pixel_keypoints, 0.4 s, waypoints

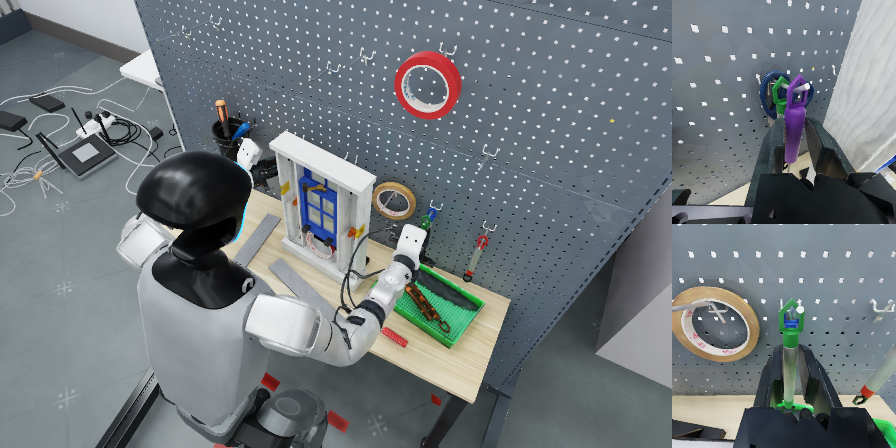R 203 15 1043, 49 -65 58, 87 38 -31, 14. L -131 -150 1103, 81 -37 45, 57 64 -51, 21. Camera 1014, 0 -64 -77

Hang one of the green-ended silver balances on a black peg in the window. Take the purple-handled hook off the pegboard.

R547584448567523449576530453 L378455457428432463423425454
